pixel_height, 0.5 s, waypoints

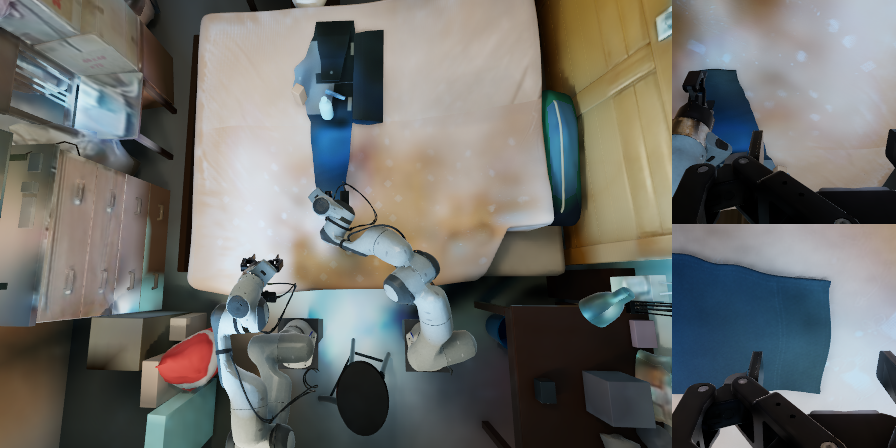R -168 1658 354, 1 98 20, -2 20 -98, 82. L -381 1316 89, -1 86 50, -100 -4 4, 88. Camera 1721, -8 98 16, 100 8 0

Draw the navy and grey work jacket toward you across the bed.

R330206011487500500498
